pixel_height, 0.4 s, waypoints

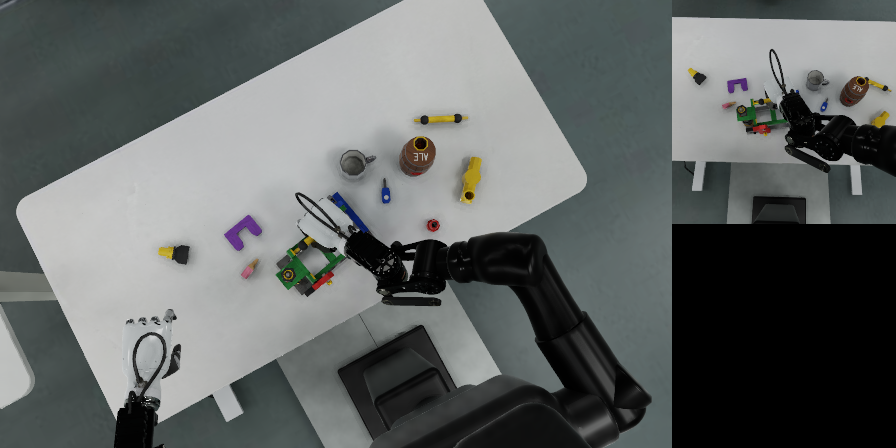R -53 1295 107, -52 76 -40, -61 0 79, 13, tips -66 138 177, -68 168 194, -65 125 143, -84 131 131, -103 137 120. L -290 1140 -76, 32 92 21, -14 -18 97, 46, tips 38 106 195, 40 183 209, 45 124 155, 66 127 146, 87 134 139. Camera 1395, 0 99 11, 100 0 0

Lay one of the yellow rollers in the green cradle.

R311239102497499504487t500500500i500500500 L176333254500500500504t500501500i500500500
